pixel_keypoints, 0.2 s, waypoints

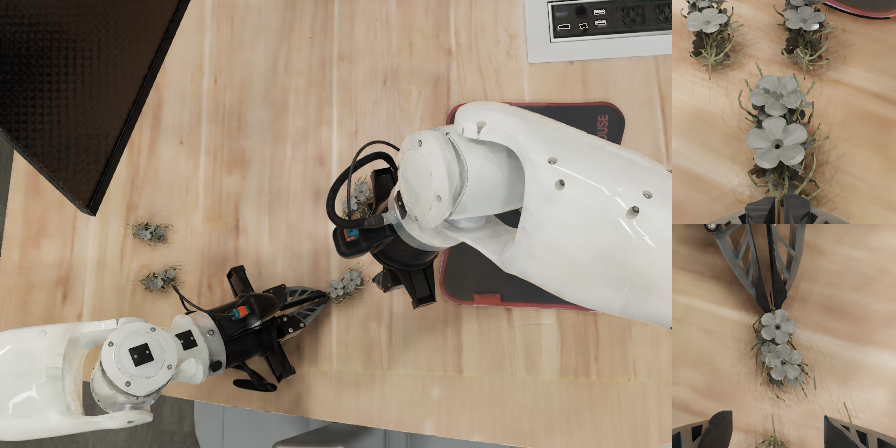R 50 41 740, -25 35 90, -28 -92 27, 33. L -24 98 838, 78 -22 58, 45 84 -29, 3. Camera 842, -17 -23 -96

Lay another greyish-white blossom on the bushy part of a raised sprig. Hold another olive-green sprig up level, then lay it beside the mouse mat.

R582500500552590499536520501 L403659504485626505479606503
